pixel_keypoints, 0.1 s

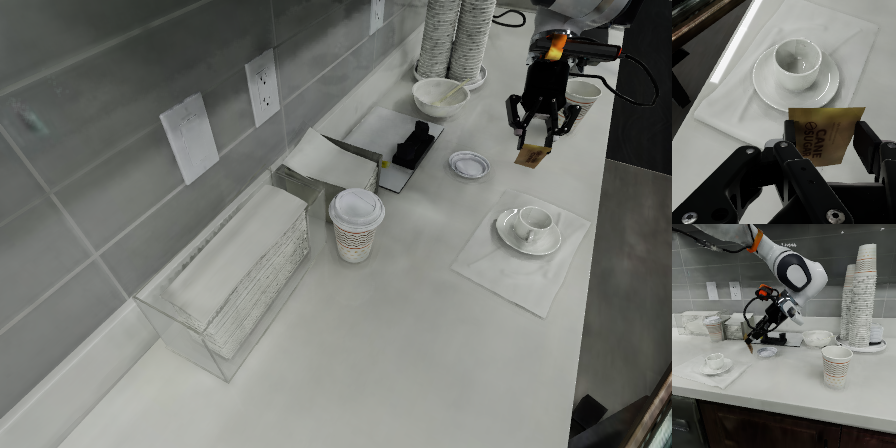R 399 -156 762, -20 98 -1, -97 -19 14, 46. Camera 576, 1 -67 -74

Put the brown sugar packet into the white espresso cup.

R719300478713388470699384465
